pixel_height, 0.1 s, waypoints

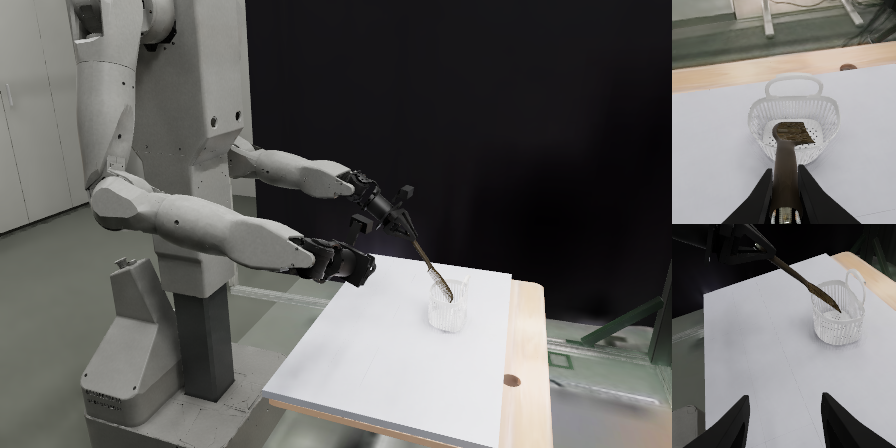R 63 469 1016, 51 40 76, 77 18 -61, 44. L 207 495 1255, 73 56 -40, -49 2 -87, 16. Base. Camera 715, 0 34 94, 100 0 0

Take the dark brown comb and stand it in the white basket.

R364265245500500500501 L416246192500501500484 B499500500
